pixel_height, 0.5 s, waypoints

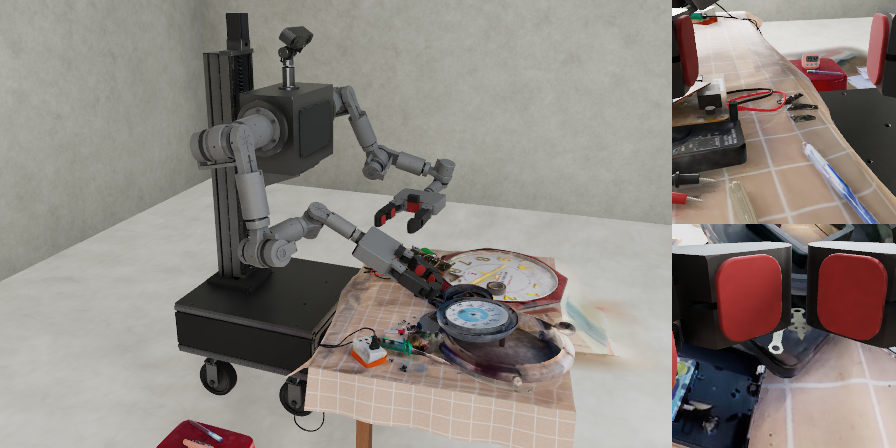R 318 817 1654, 83 47 -29, -31 -3 -95, 1. L 205 739 2027, -50 8 -86, -86 5 51, 106. Base. Camera 861, 0 34 94, 100 0 0

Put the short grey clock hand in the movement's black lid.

R450293037500500500499 L394224122500500500499 B500500500
